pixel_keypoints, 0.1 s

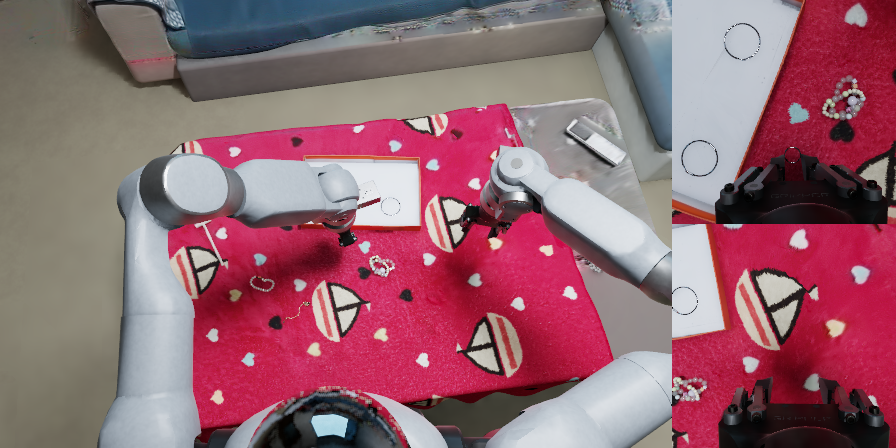R 306 20 1187, 2 34 94, 98 18 -8, 49. L 24 37 1285, 11 31 94, 36 87 -33, 18. Camera 1292, -2 -34 -94

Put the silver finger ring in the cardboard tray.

R653484500623509500658518500 L508475512514506514511495509
